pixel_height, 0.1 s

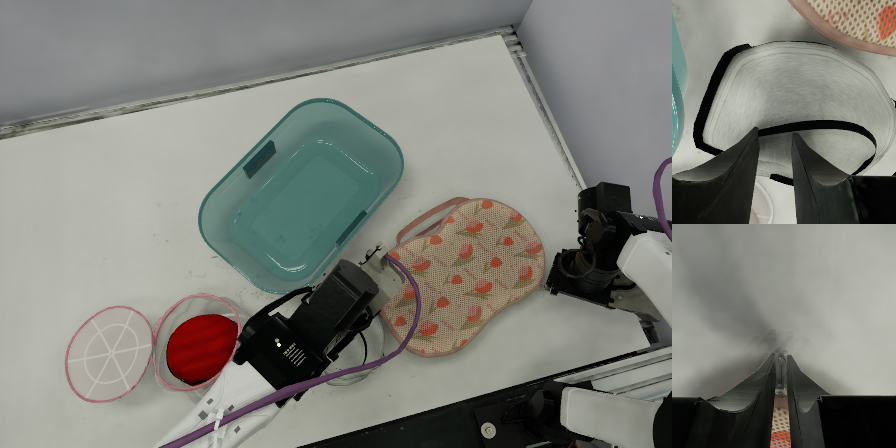R 385 763 150, 27 95 -12, -41 0 -91, 9. L 0 695 85, 32 87 37, 68 5 -73, 26. Camera 792, 0 94 33, 100 0 0

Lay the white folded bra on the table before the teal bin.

R554286028500500500491 L356316128515544513474
